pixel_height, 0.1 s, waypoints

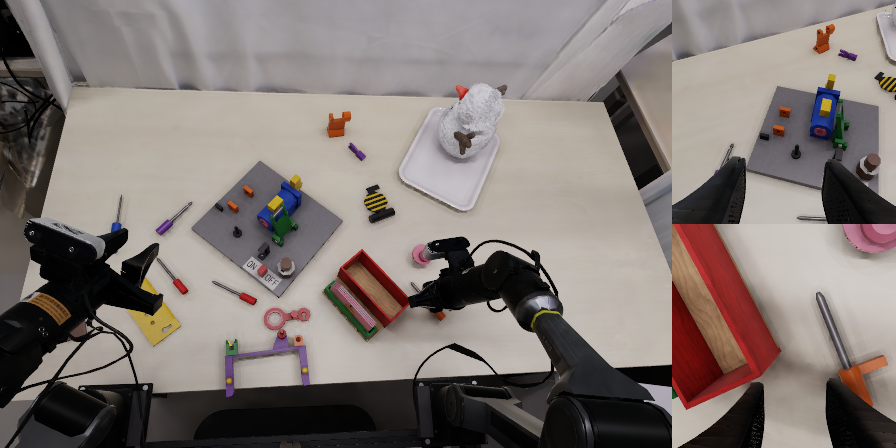R 265 768 203, -22 97 9, 94 19 28, 32. L -212 549 204, 31 54 78, 92 3 -39, 40. Camera 859, 10 91 41, 99 -11 0

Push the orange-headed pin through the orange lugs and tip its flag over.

R435296071509473488499 L135245309500500500501
